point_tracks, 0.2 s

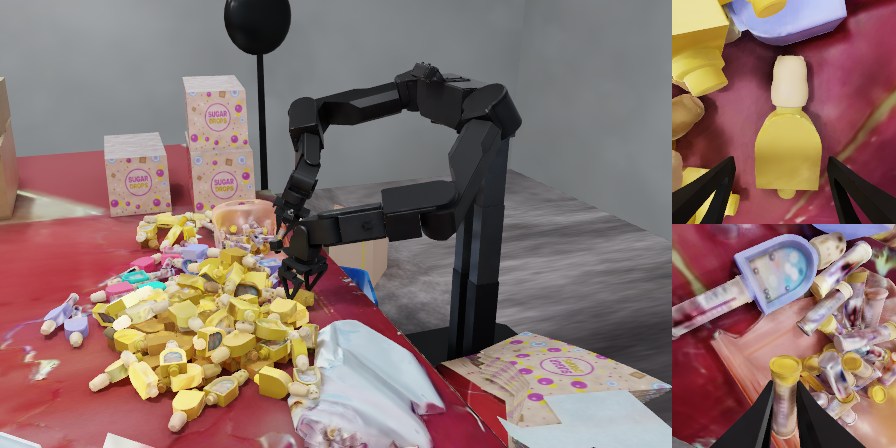R -155 28 1985, -39 86 35, -92 -39 -6, 16. L -90 165 1737, -17 89 42, 58 -26 77, 71. Camera 787, 0 -94 -34
0: (296.5, 197.0, 1.943)
1: (286.9, 236.7, 1.986)
2: (274.9, 231.6, 1.984)
10: (306.8, 248.2, 1.687)
11: (310.7, 285.1, 1.772)
12: (287.9, 297.3, 1.702)

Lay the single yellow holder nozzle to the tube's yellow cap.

0: (296.5, 197.0, 1.943)
1: (285.6, 236.1, 1.986)
2: (276.1, 232.2, 1.984)
10: (307.1, 250.8, 1.696)
11: (312.1, 287.2, 1.782)
12: (288.9, 299.9, 1.712)
